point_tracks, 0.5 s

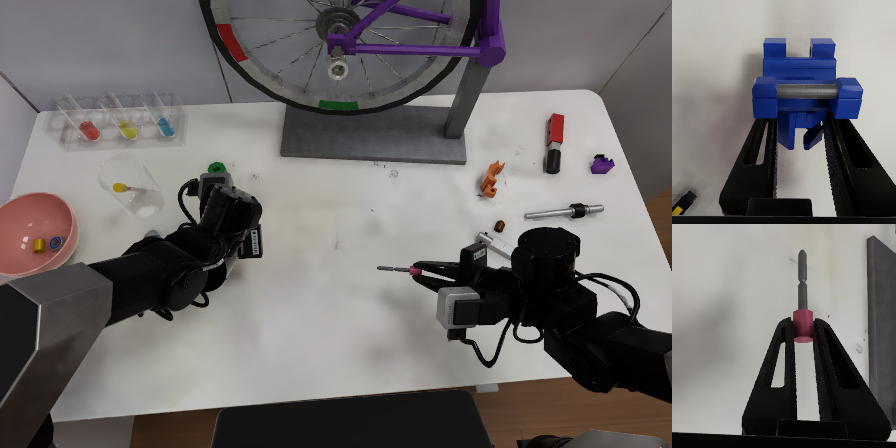R 126 70 609, -75 -16 64, 2 -98 -22, 12. L -167 10 699, -3 -23 97, 100 -4 2, 30. Camera 696, 0 -42 -91
0: (506.4, 294.3, 0.532)
1: (422.0, 282.7, 0.612)
2: (423.3, 262.0, 0.605)
10: (217.8, 251.5, 0.583)
11: (250.5, 229.6, 0.700)
12: (220.5, 230.8, 0.699)

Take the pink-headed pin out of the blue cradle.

0: (548.1, 287.2, 0.602)
1: (465.5, 280.6, 0.675)
2: (468.8, 269.4, 0.682)
10: (217.8, 251.2, 0.584)
11: (241.3, 229.9, 0.701)
12: (229.2, 230.3, 0.700)
